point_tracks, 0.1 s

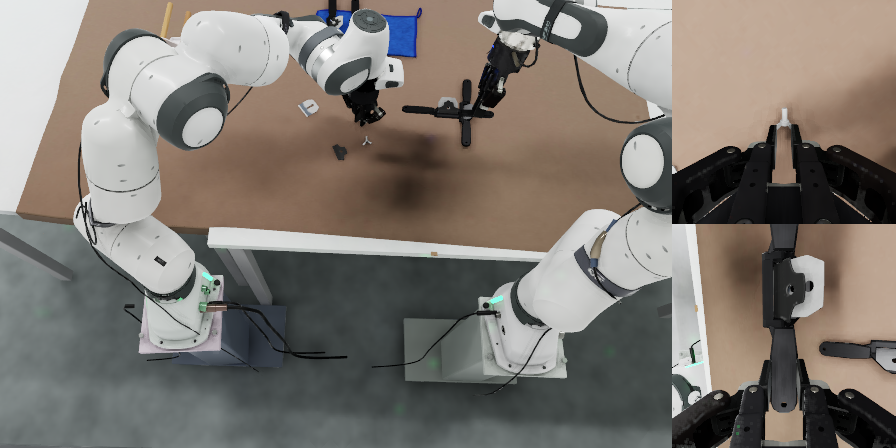R 330 -264 1139, -25 69 68, 11 -68 72, 24. L 65 -273 1291, -1 38 93, 73 64 -25, 16. Camera 1114, 1 -37 -93
0: (504.1, 62.1, 1.057)
1: (480.2, 114.5, 1.124)
2: (478.2, 104.7, 1.155)
10: (363.4, 90.9, 1.180)
11: (365.9, 123.6, 1.287)
12: (355.6, 115.6, 1.296)

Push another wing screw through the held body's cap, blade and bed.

0: (503.3, 62.0, 1.060)
1: (479.2, 111.7, 1.135)
2: (478.3, 107.3, 1.149)
10: (363.4, 90.7, 1.180)
11: (365.9, 123.5, 1.286)
12: (355.6, 115.5, 1.295)
